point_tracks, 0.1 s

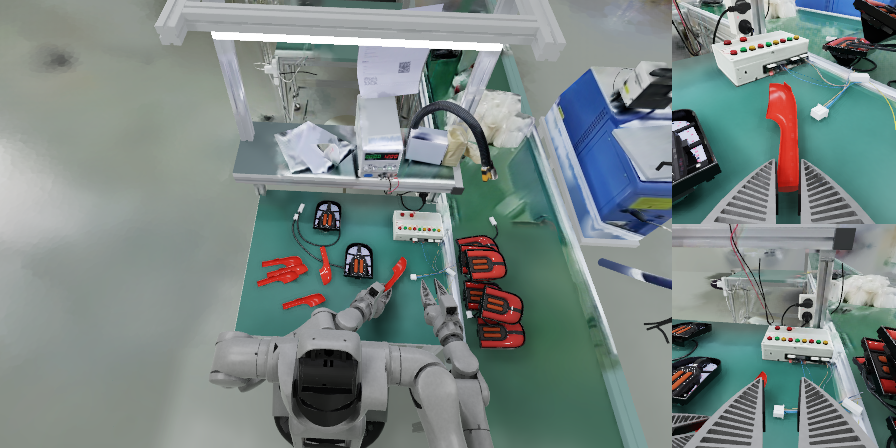R 321 205 1287, -7 -56 83, 100 -6 4, 35. L 189 246 1427, 50 -20 84, 76 56 -32, 21. Camera 1384, 1 -51 -86
0: (439.9, 309.8, 1.187)
1: (421.7, 284.2, 1.286)
2: (437.5, 283.1, 1.288)
10: (372.5, 300.6, 1.326)
11: (390.2, 292.1, 1.420)
12: (381.4, 285.5, 1.433)

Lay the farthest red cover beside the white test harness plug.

0: (441.3, 311.2, 1.186)
1: (423.4, 285.2, 1.285)
2: (439.6, 284.6, 1.286)
10: (372.5, 301.6, 1.330)
11: (387.9, 291.5, 1.428)
12: (383.7, 288.2, 1.434)
